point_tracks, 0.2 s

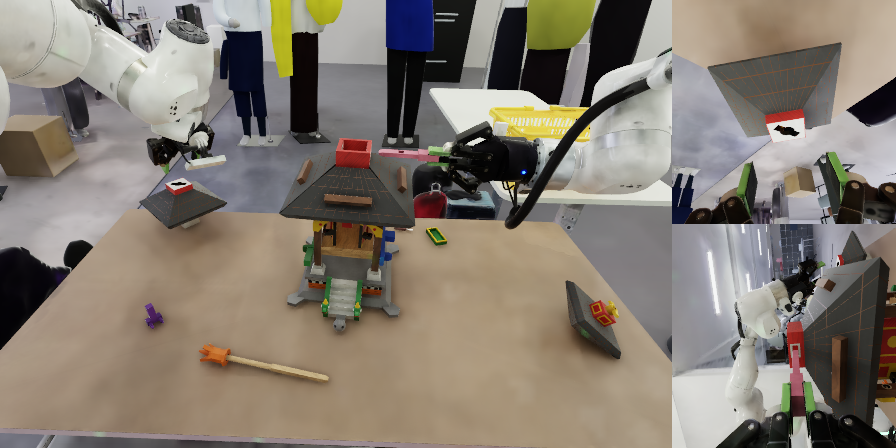R 176 -121 661, -99 -9 9, -2 82 58, 13. L -366 -140 869, -37 51 78, -71 38 -59, 68. Camera 577, 2 -82 -57
0: (503.9, 161.2, 0.650)
1: (436.3, 147.6, 0.651)
2: (433.1, 164.8, 0.671)
10: (182.7, 128.0, 0.775)
11: (161.7, 169.9, 0.843)
12: (197.9, 159.2, 0.895)

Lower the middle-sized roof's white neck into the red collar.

0: (504.0, 161.0, 0.650)
1: (435.7, 151.1, 0.655)
2: (433.7, 161.4, 0.667)
10: (182.4, 132.9, 0.789)
11: (162.0, 173.9, 0.856)
12: (197.5, 162.8, 0.908)
